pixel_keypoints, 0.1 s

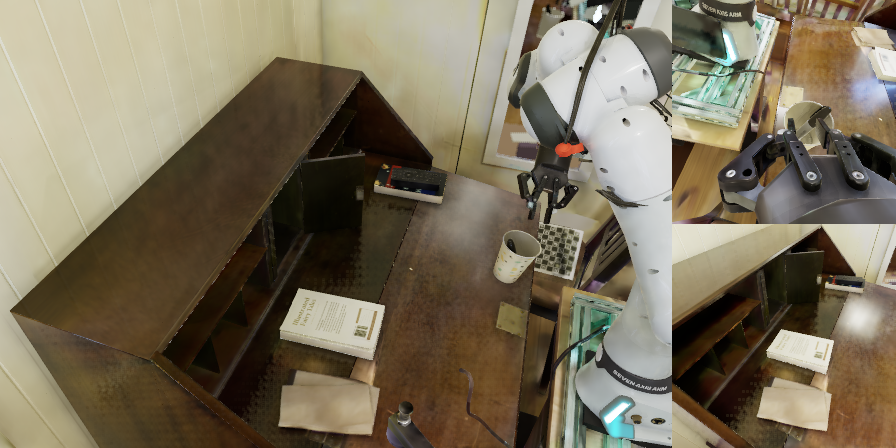R 467 -17 1181, -27 96 -7, -96 -26 4, 33. Camera 901, 0 -74 -67

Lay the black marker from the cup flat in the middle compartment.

R705412481710493498687489490
